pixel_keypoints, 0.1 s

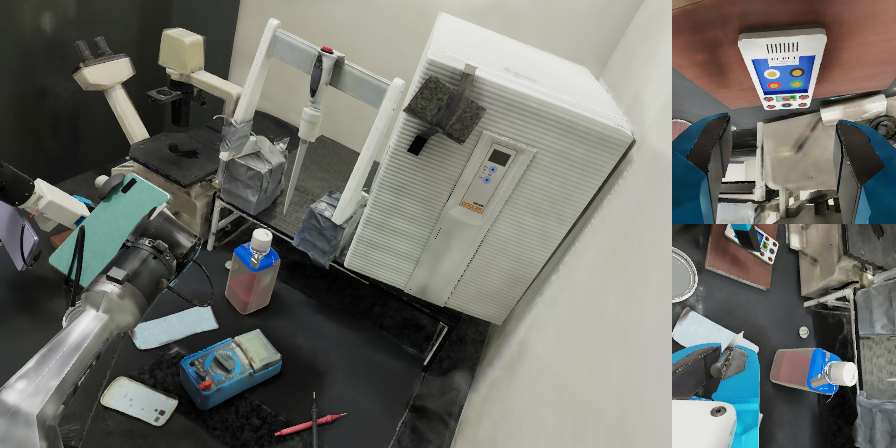R -271 80 808, -30 16 94, 58 -75 31, 10. L -476 17 1039, 30 38 88, -62 -62 48, 86. Camera 806, 28 -78 -56

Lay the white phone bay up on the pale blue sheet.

R339561500338577503345563499 L239480505270493505292537503
